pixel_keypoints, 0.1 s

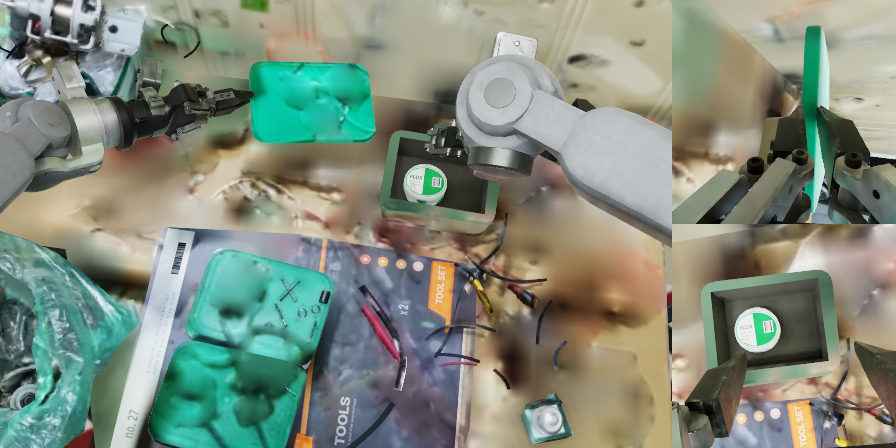R 179 -87 958, 7 6 100, 98 18 -8, 74. L -124 -176 1029, 82 -26 51, 38 -42 -82, 10. Camera 1010, 0 -42 -91

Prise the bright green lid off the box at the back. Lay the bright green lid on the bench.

R649377500603391500671409500 L324339501405309509401321500
